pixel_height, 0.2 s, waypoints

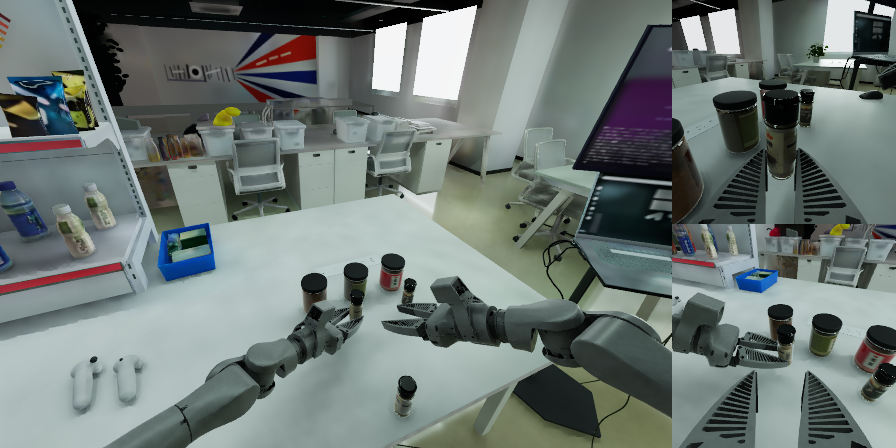R 156 539 479, -60 56 57, 68 -1 73, 61. L 61 635 567, 61 35 71, 76 0 -65, 37. Base. Camera 716, 1 49 87, 100 -1 0

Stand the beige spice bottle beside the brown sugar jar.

R401322180499504501502 L346317075500500500477 B500500500
